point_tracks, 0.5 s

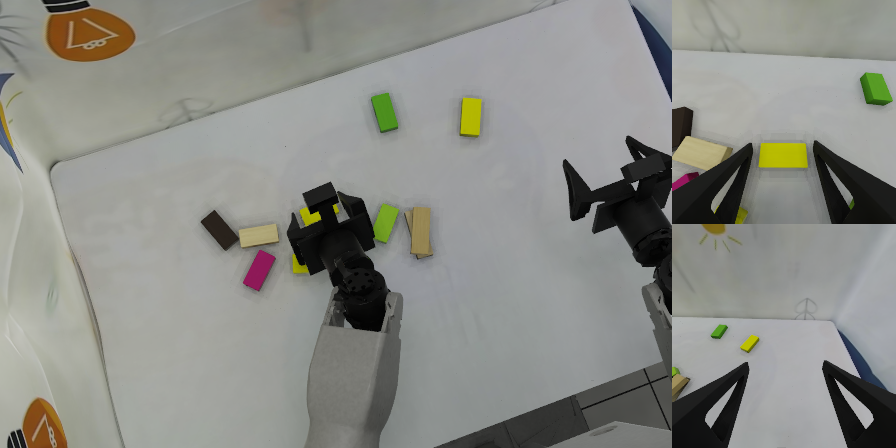R 357 -91 1138, -32 -79 52, 94 -35 5, 89. L -26 -22 1250, -31 -58 75, 92 -39 8, 72. Camera 1251, 0 -18 -98
0: (644.9, 227.0, 1.076)
1: (562.4, 170.5, 1.136)
2: (636.7, 142.8, 1.141)
10: (344.4, 258.9, 1.159)
11: (346.8, 197.2, 1.253)
12: (290.2, 221.5, 1.246)

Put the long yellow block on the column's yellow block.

0: (644.9, 226.9, 1.076)
1: (562.4, 170.4, 1.136)
2: (636.6, 142.7, 1.141)
10: (343.2, 258.8, 1.165)
11: (329.3, 204.6, 1.256)
12: (306.5, 214.3, 1.253)
